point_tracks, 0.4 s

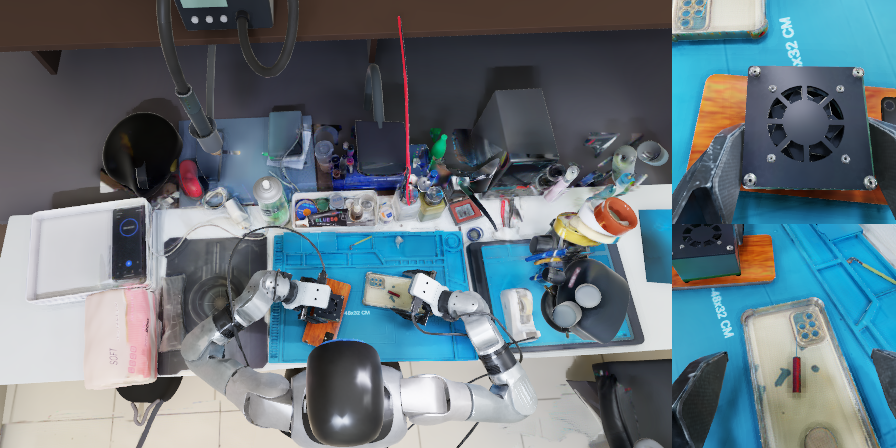R 147 154 1011, -76 -10 65, 38 -87 31, 82. L -23 191 1031, 70 38 61, -20 92 -35, 62. Camera 1068, 1 -35 -94
0: (448.7, 302.7, 0.933)
1: (392.6, 312.3, 0.995)
2: (407.7, 271.2, 1.027)
10: (286.7, 291.2, 0.958)
11: (322.4, 323.7, 1.016)
12: (329.8, 289.2, 1.045)

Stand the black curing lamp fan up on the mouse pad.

0: (448.7, 302.7, 0.933)
1: (392.6, 312.4, 0.995)
2: (407.7, 271.3, 1.027)
10: (277.3, 288.1, 0.931)
11: (316.2, 317.0, 0.993)
12: (321.3, 286.4, 1.018)
